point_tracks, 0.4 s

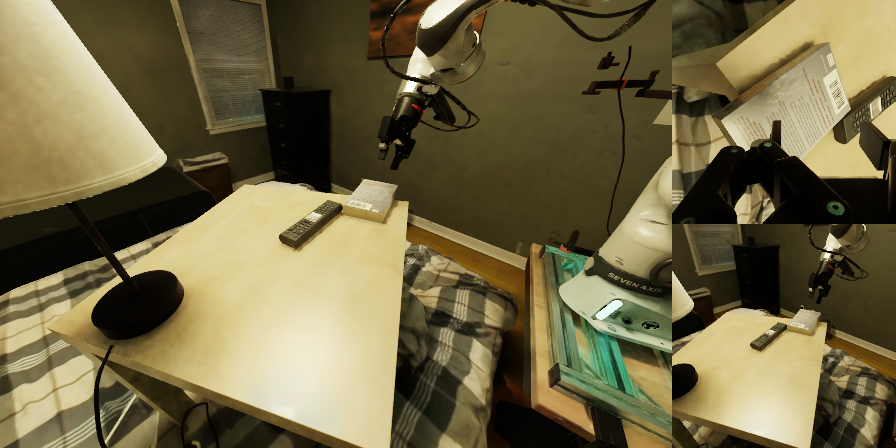R 141 -165 624, -35 94 4, -66 -22 -72, 66. Camera 336, -4 -82 -57
0: (404.4, 120.3, 0.620)
1: (395.8, 169.0, 0.655)
2: (379.9, 156.0, 0.593)

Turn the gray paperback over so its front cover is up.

0: (397.6, 144.8, 0.769)
1: (386.6, 178.8, 0.743)
2: (382.7, 156.5, 0.681)
